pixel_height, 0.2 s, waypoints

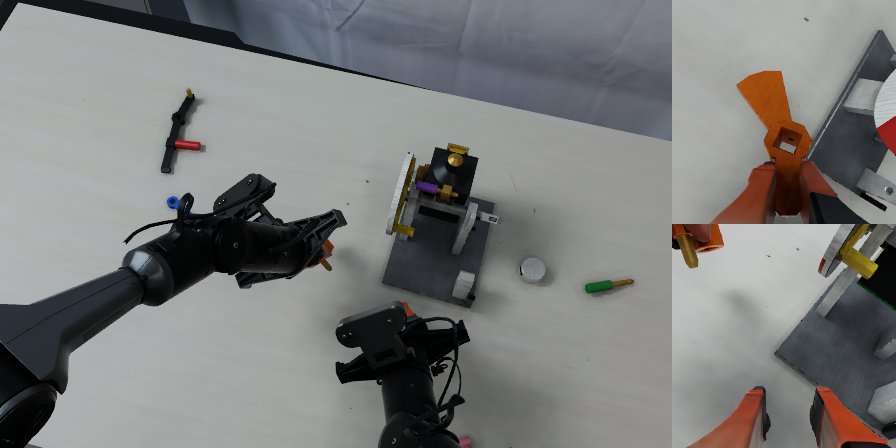R 76 809 246, -3 60 80, 93 -28 25, 26. L -26 798 333, 47 83 29, 78 -55 31, 13. Camera 895, 0 91 42, 100 0 0

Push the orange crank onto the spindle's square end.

R383317091509492490499 L321262099499499498487
